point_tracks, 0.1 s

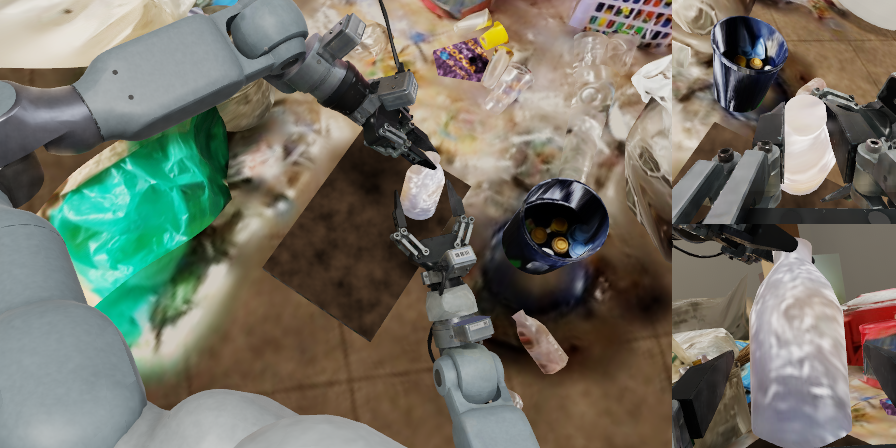R 135 -56 947, -22 -97 10, 96 -19 22, 87. L 140 -97 890, 77 50 40, -21 78 -58, 25. Camera 1189, 0 -29 -96
0: (440.6, 263.0, 0.935)
1: (390.6, 194.4, 0.935)
2: (453.7, 182.0, 0.958)
10: (370.7, 111.2, 0.841)
11: (429.5, 169.5, 0.876)
12: (433.0, 147.3, 0.903)

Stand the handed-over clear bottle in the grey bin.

0: (441.0, 263.5, 0.936)
1: (390.5, 195.0, 0.936)
2: (454.6, 182.4, 0.959)
10: (370.7, 111.2, 0.841)
11: (430.5, 163.3, 0.884)
12: (432.1, 153.3, 0.896)
